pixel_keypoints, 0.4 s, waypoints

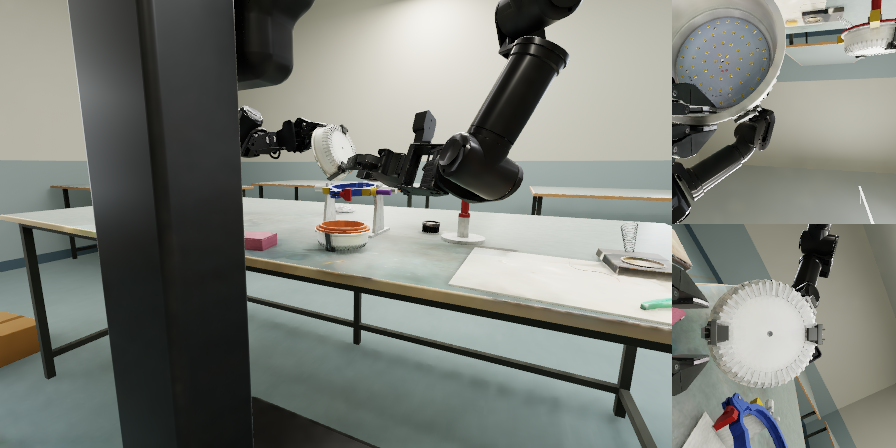R 48 -132 795, -72 -13 68, 62 33 71, 39. L -36 -249 876, 82 -7 -56, -15 -98 -10, 8. Camera 212, 0 -98 -18

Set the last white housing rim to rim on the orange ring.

R549421532501410527517429531 L453373500486353501487365500
